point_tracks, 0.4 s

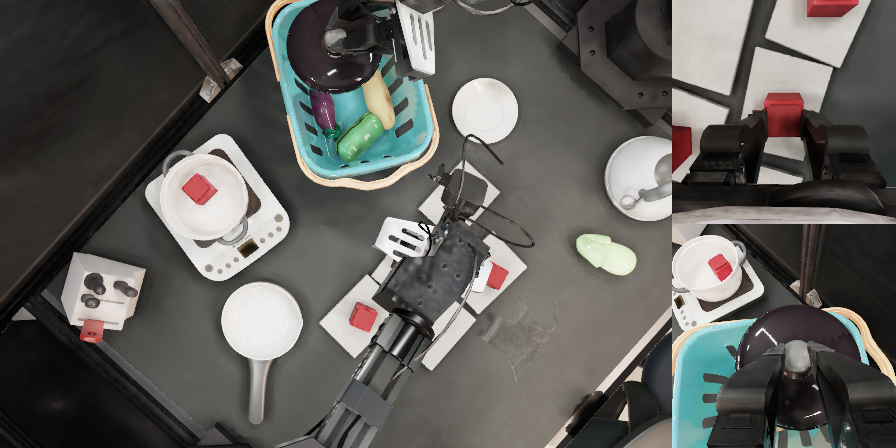R 1 -211 576, -77 12 62, -14 -99 2, 25. L 112 60 743, -7 16 99, -92 -40 0, 31. Camera 781, 1 -2 -100
0: (431.4, -7.3, 0.501)
1: (339.3, 55.6, 0.575)
2: (333.7, 16.6, 0.576)
10: (435.2, 258.0, 0.625)
11: (397.4, 258.5, 0.743)
12: (429.4, 272.5, 0.744)

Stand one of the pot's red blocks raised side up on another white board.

0: (431.5, -7.3, 0.501)
1: (337.7, 44.8, 0.575)
2: (335.2, 27.3, 0.576)
10: (437.7, 257.4, 0.623)
11: (409.5, 261.4, 0.742)
12: (422.2, 267.0, 0.742)
